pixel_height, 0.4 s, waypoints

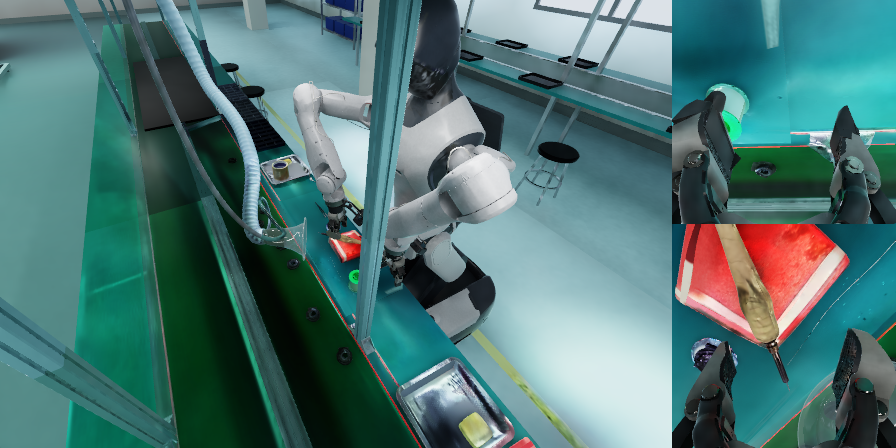R 18 875 878, 14 98 -10, -49 -1 -87, 78. L 195 853 644, 4 100 4, 44 2 -90, 72. Camera 985, 0 69 73, 100 0 0

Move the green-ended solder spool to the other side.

R345241111500485501508 L403289133502473498510
